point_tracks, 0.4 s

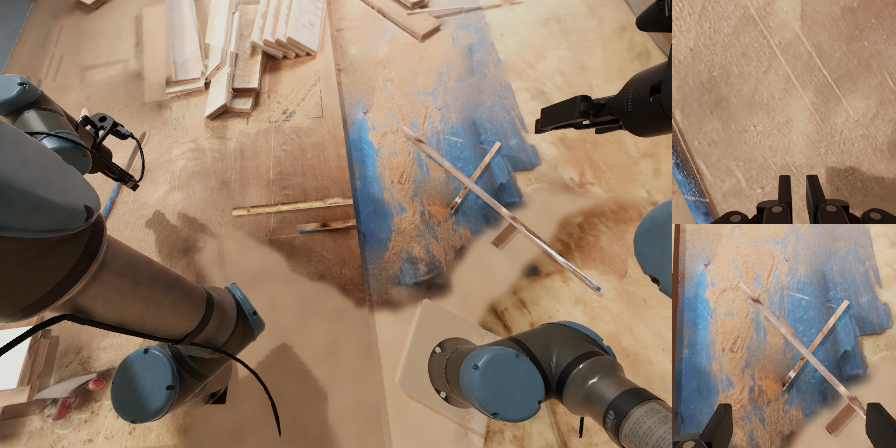R 351 -147 437, 0 -10 99, 100 1 0, 87. L -551 -106 772, 2 36 93, 88 43 -19, 13. Camera 755, 0 -36 -93
0: (653.2, 102.5, 0.317)
1: (531.6, 127.3, 0.437)
2: (602.2, 127.6, 0.436)
10: (95.5, 159.2, 0.660)
11: (135.8, 187.3, 0.769)
12: (126.7, 182.3, 0.775)

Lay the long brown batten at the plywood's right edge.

10: (62.3, 162.8, 0.673)
11: (113.7, 190.1, 0.781)
12: (90.8, 185.0, 0.788)
